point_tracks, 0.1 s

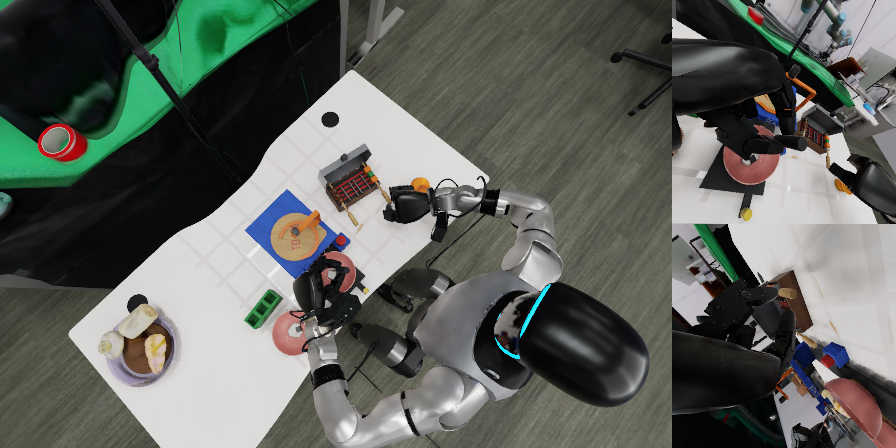R 164 -62 908, -28 -33 90, -84 53 -7, 23, tips -8 71 127, 1 104 125, -44 51 62. L 8 110 769, 68 -33 66, 38 92 8, 14, tips -14 -77 124, -12 -99 123, -52 -48 59. Camera 950, 0 -24 -97
0: (414.9, 215.1, 0.800)
1: (399.7, 198.5, 0.910)
2: (387.3, 206.4, 0.907)
3: (-0.008, 0.071, 0.127)
4: (0.001, 0.104, 0.125)
5: (-0.044, 0.051, 0.062)
10: (302.4, 293.1, 0.690)
11: (342.1, 275.8, 0.770)
12: (336.9, 263.0, 0.768)
13: (-0.014, -0.077, 0.124)
14: (-0.012, -0.099, 0.123)
15: (-0.052, -0.048, 0.059)

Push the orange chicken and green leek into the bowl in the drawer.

0: (412.2, 213.5, 0.811)
1: (398.5, 196.9, 0.921)
2: (384.2, 205.9, 0.918)
4: (0.001, 0.103, 0.125)
10: (302.5, 293.1, 0.690)
11: (341.2, 273.2, 0.770)
12: (338.0, 265.6, 0.768)
